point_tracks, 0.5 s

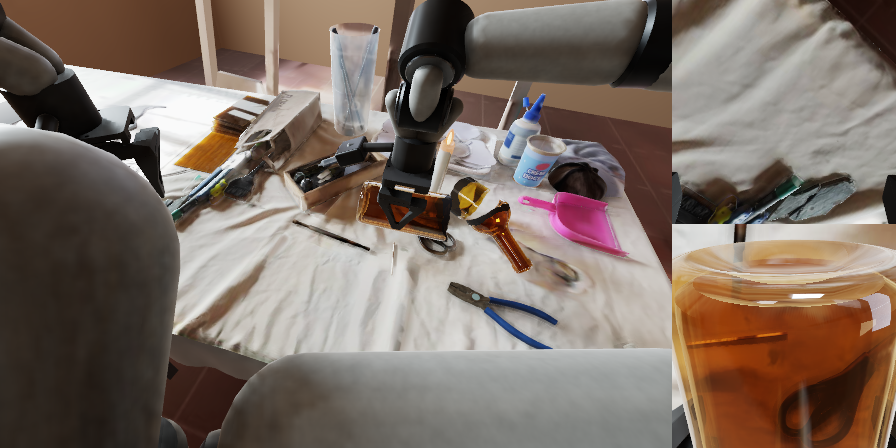R 107 -27 499, -1 69 72, 31 -68 66, 74. L -261 -33 360, 1 70 71, -94 25 -23, 89. Base. Camera 428, 0 -70 -72
0: (415.1, 143.5, 0.412)
1: (396.0, 227.6, 0.467)
2: (405.3, 190.5, 0.530)
10: (48.6, 95.5, 0.275)
11: (65.0, 207.3, 0.347)
12: (166.8, 186.4, 0.373)
base: (0.000, 0.000, 0.000)

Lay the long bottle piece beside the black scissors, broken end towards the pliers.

0: (376.8, 134.5, 0.447)
1: (362.4, 209.5, 0.509)
2: (376.1, 184.1, 0.557)
10: (48.9, 95.6, 0.275)
11: (65.2, 207.3, 0.348)
12: (166.9, 186.4, 0.373)
